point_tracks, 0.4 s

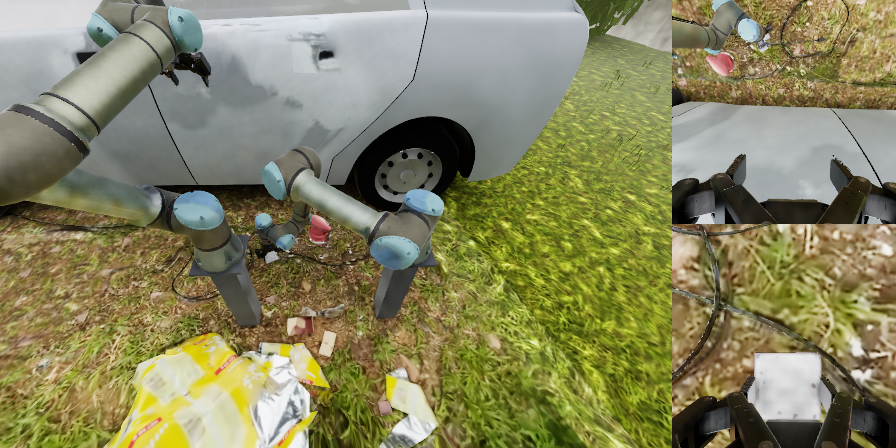R -346 174 1441, -8 60 79, 89 -32 33, 68. L -457 -448 861, -6 27 96, -100 3 -7, 88. Camera 1248, 3 -67 -74
0: (268.4, 244.5, 1.346)
1: (263.0, 259.7, 1.426)
2: (279.0, 253.7, 1.456)
10: (173.3, 50.1, 0.746)
11: (175.1, 83.3, 0.857)
12: (210.1, 83.7, 0.865)

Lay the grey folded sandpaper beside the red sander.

0: (289.2, 225.3, 1.444)
1: (284.9, 237.0, 1.542)
2: (298.4, 238.6, 1.538)
